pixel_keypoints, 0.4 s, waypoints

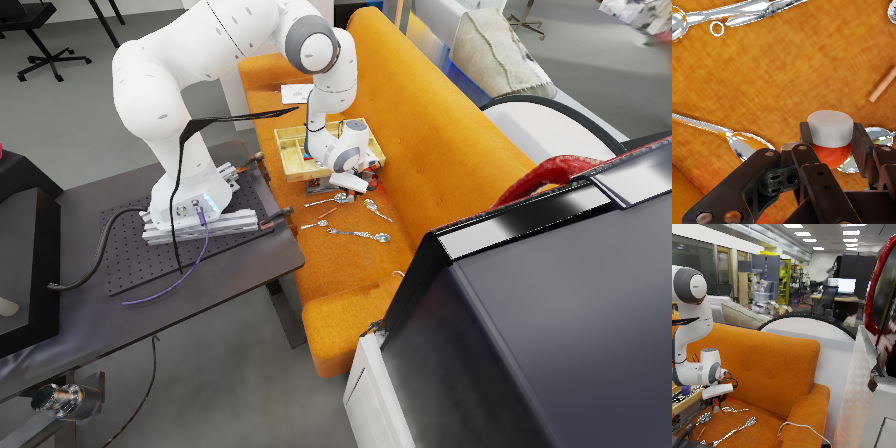R 64 -116 1210, -1 59 81, -93 -30 21, 32. Camera 1038, 0 -58 -81

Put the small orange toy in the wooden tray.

R510398454511435460506432457
